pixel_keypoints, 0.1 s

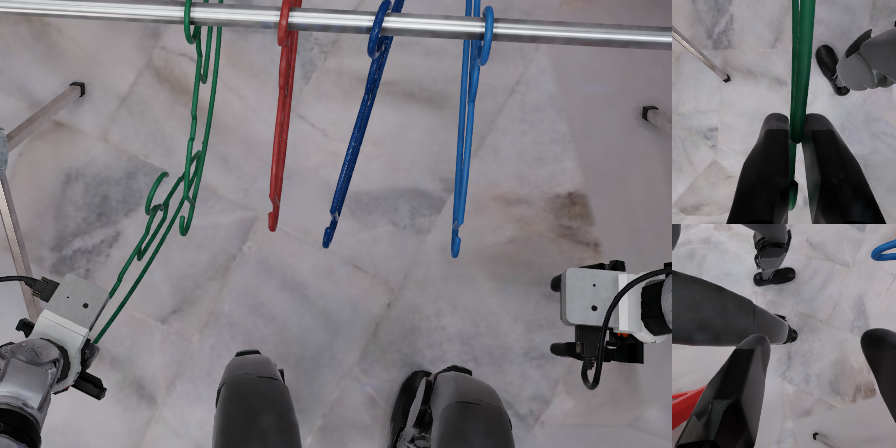R 222 90 939, -61 13 78, 7 -97 22, 49. L -282 136 1073, 9 -5 99, 90 44 -6, 5. Camera 1706, 0 -20 -98

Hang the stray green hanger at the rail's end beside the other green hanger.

R834626500725695500726582501 L204706491254677492238667492
